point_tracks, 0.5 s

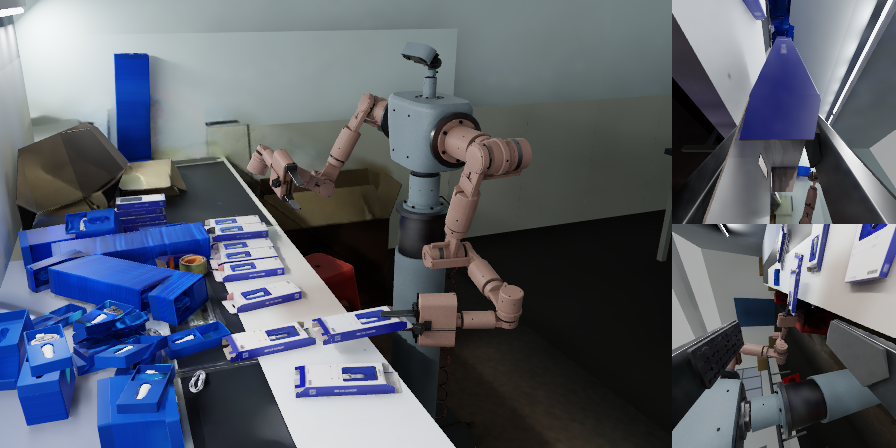R -125 -94 2017, 42 55 -73, -16 83 53, 82. L 132 257 1638, -100 1 0, -1 -94 -34, 29. Camera 874, 0 -94 -34
0: (284.8, 177.3, 2.104)
1: (299.8, 181.7, 1.990)
2: (295.8, 208.3, 2.044)
10: (430.8, 320.2, 1.637)
11: (385.9, 312.5, 1.629)
12: (385.5, 328.7, 1.646)

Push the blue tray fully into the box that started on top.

0: (285.5, 170.7, 2.091)
1: (298.6, 164.3, 1.972)
2: (298.9, 194.6, 2.006)
10: (430.8, 320.2, 1.637)
11: (385.9, 313.1, 1.630)
12: (385.6, 328.1, 1.645)
